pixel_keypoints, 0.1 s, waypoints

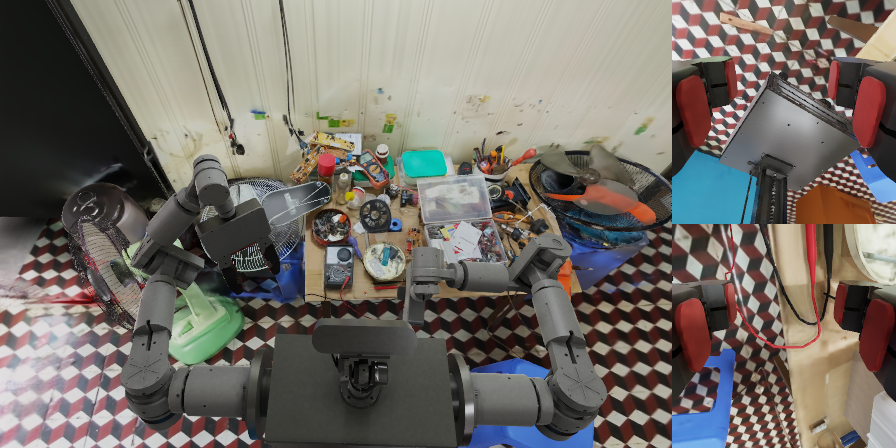R 241 248 1393, 7 20 98, 12 -97 20, 106. L -247 164 1261, 10 65 76, 88 -42 24, 106. Camera 1333, -1 -52 -85

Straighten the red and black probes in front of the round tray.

R574606501569636500572581501 L410545500439566500401593500
